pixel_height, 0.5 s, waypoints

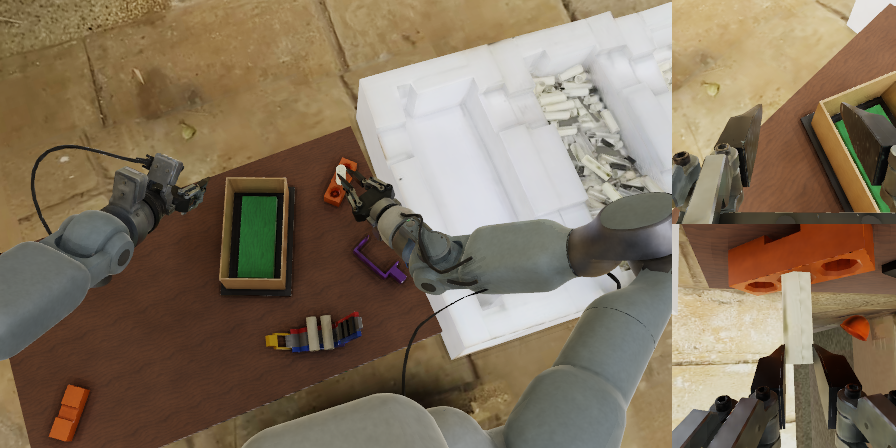R 16 1197 485, -54 42 73, -80 0 -60, 19. L -259 1095 442, 28 71 65, 92 -1 -40, 52. Camera 1447, 0 95 30, 100 0 0

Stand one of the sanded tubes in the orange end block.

R344176242500500500481 L194175352500500500499
